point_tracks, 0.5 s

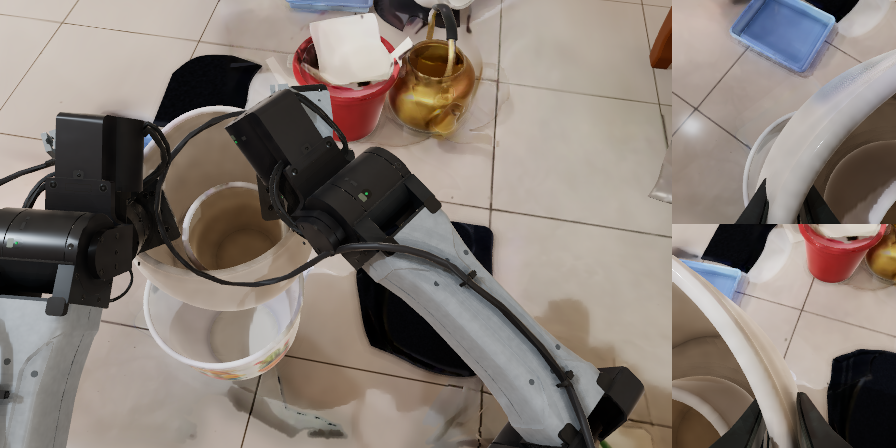R -42 -63 621, -15 -27 95, 98 -12 12, 15. L -235 -8 596, -26 -12 96, 91 -36 20, 14. Camera 968, 0 -52 -85
0: (311.5, 192.2, 0.507)
1: (285.8, 172.6, 0.619)
2: (315.1, 169.3, 0.623)
10: (114.0, 230.4, 0.481)
11: (144.3, 211.6, 0.599)
12: (114.8, 222.3, 0.592)

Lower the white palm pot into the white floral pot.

0: (287.5, 199.8, 0.520)
1: (277.7, 184.3, 0.635)
2: (294.1, 182.9, 0.637)
10: (96.3, 234.1, 0.498)
11: (130.9, 221.1, 0.617)
12: (114.2, 227.2, 0.614)
